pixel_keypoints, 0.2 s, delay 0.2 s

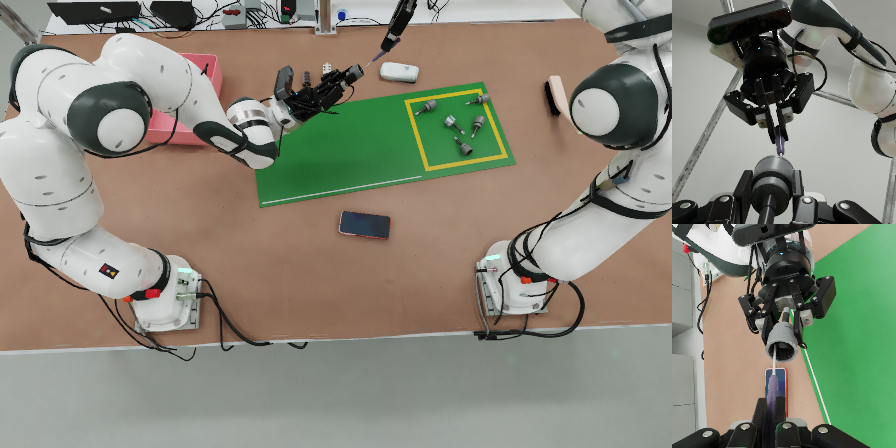R 118 -414 753, -41 69 60, 10 -62 78, 10. L 38 -369 810, 83 -33 -45, -1 80 -61, 32. Camera 1018, 1 -31 -95

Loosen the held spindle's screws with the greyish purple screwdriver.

R579150480550237501550232489 L479315501517281509517278489
